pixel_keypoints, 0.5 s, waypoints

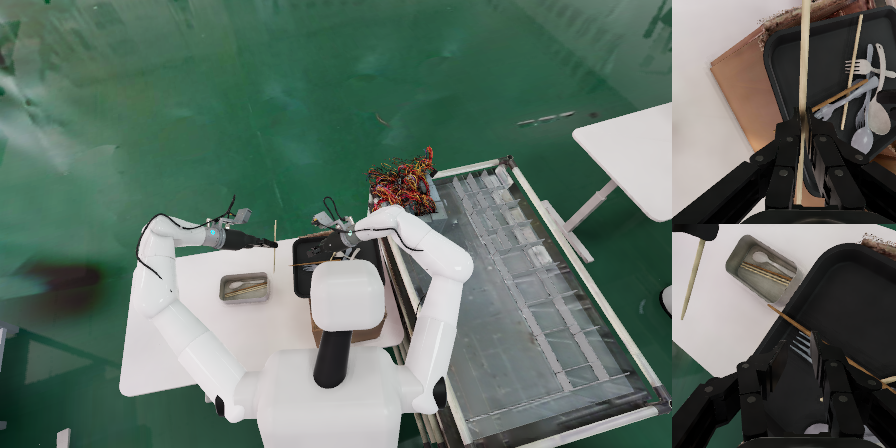R -89 102 1309, -58 28 77, 69 -34 64, 19. L -225 78 1315, 61 14 78, 79 -10 -60, 4. Camera 1581, -2 -52 -85

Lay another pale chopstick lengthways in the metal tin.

R493531515474550517477542511 L386541514408548527406547521
